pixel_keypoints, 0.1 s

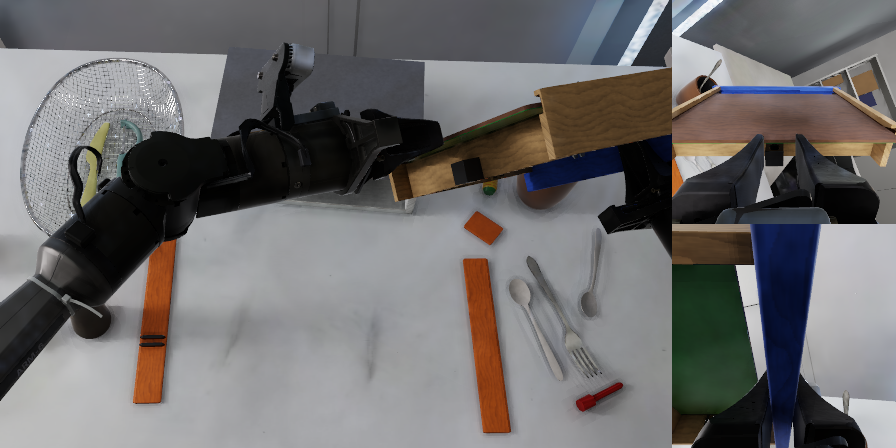R 288 -81 667, -36 -86 36, 89 -20 40, 12. L 70 -73 600, 90 -20 38, 37 -9 -92, 27. Camera 861, 3 -48 -87

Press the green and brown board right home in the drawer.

R862538500792377504807371496 L451411501594367499565385505
